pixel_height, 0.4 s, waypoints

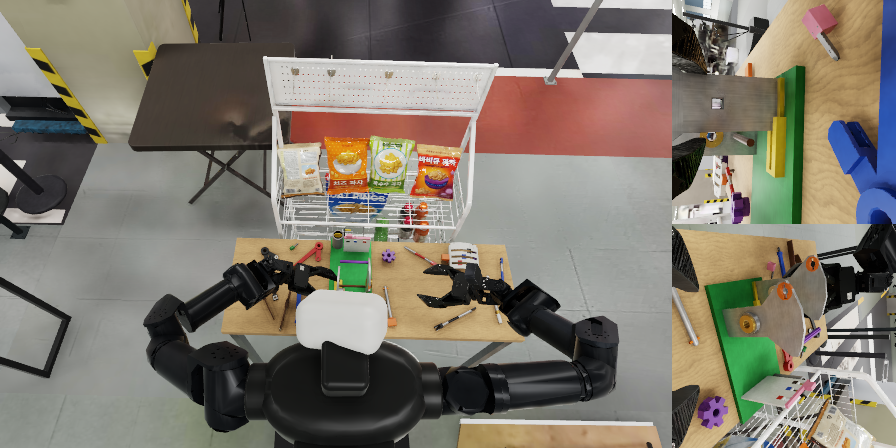R 274 1201 482, -83 46 31, 34 -1 94, 80. L 16 1258 484, 89 44 -9, 9 3 100, 61. Camera 1347, 1 86 50, 100 -1 0

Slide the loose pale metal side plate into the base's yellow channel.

R418283146500500500501 L331288096500500500501
